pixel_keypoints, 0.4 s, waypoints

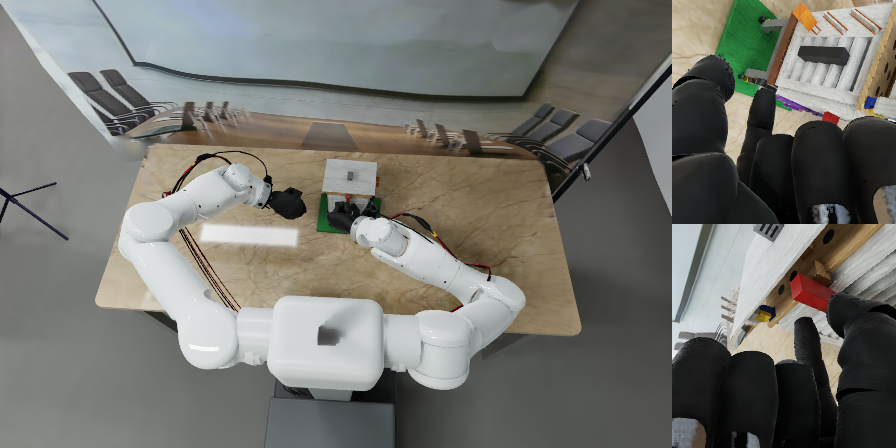R 36 -57 1252, 24 -37 90, 97 13 -21, 18, tips 11 -132 185, 12 -159 186, -3 -130 114, 11 -124 105, 25 -126 96. L -129 -65 1313, 8 -6 99, 96 28 -6, 24, tips -14 140 200, -13 162 187, -25 138 99, -4 131 97, 12 130 94. Camera 1308, -1 -47 -88

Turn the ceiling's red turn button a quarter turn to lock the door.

R517503497517480498532483496t500500500i500500500l500500500 L453471500468474500453467500t501500500i500500500
